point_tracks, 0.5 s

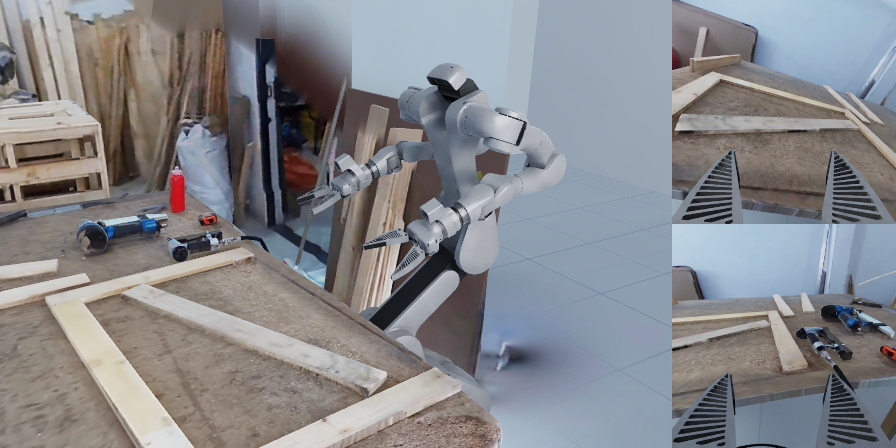R -95 -62 2058, -84 48 -24, -41 -29 86, 119. L 116 96 1612, -85 47 -25, -50 -56 65, 119. Base. Camera 813, 0 -94 -34
0: (337.8, 188.4, 2.087)
1: (315.6, 211.0, 1.998)
2: (299.9, 199.9, 2.118)
10: (417.7, 239.0, 1.642)
11: (366.1, 245.4, 1.658)
12: (395.3, 277.4, 1.567)
base: (0.000, 0.000, 0.000)

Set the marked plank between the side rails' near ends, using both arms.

0: (337.8, 188.5, 2.087)
1: (315.5, 211.1, 1.998)
2: (299.9, 200.0, 2.117)
base: (0.022, 0.010, 0.026)
